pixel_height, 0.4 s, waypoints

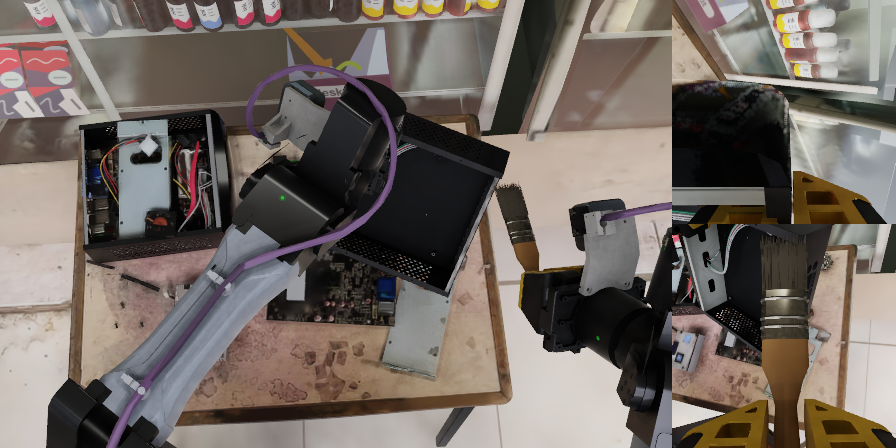R 199 741 199, -36 73 58, 93 30 21, 13. L 49 784 395, 30 62 73, 25 -79 56, 2. Camera 1053, 0 95 33, 100 0 0

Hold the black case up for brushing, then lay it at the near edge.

R542224332506477495487 L375149239491515524498
